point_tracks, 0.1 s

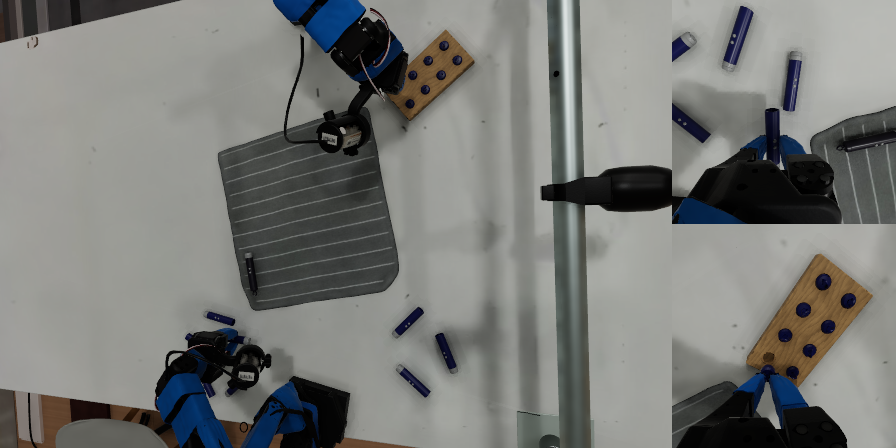R 86 -184 610, 38 0 92, 88 29 -37, 5. L -168 178 735, 29 -10 95, 3 -99 -11, 11. Camera 665, -34 6 -94
0: (372.0, 56.5, 0.499)
1: (391.2, 84.9, 0.614)
2: (408.5, 88.2, 0.605)
10: (187.8, 363.2, 0.621)
11: (232.3, 324.9, 0.733)
12: (232.2, 343.7, 0.737)

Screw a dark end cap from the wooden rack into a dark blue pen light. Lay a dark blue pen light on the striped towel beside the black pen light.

0: (356.0, 60.3, 0.491)
1: (384.2, 95.1, 0.603)
2: (398.2, 97.1, 0.595)
10: (186.8, 349.7, 0.613)
11: (231.5, 315.0, 0.725)
12: (230.0, 326.8, 0.729)
